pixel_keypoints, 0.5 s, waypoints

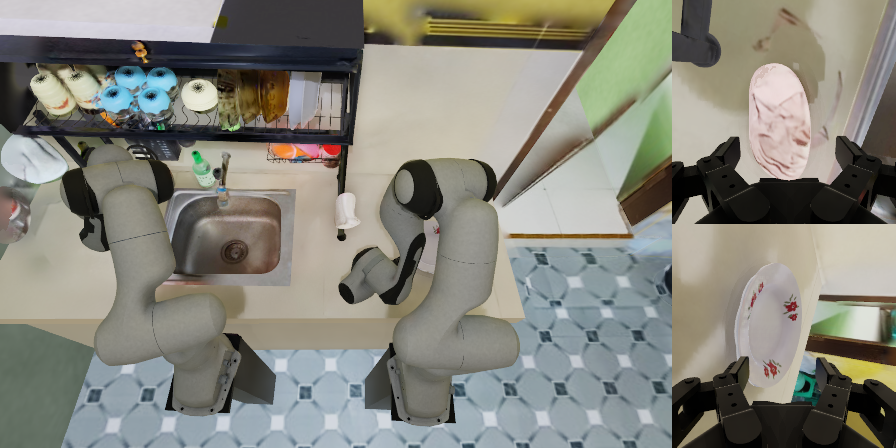R 258 127 1291, 70 -24 67, 37 -68 -63, 60. L -777 68 1374, 0 48 88, 97 -21 12, 85. Camera 1312, 2 -49 -87

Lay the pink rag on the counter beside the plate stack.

R552570500568562498577545503 L278504507309523507280532504
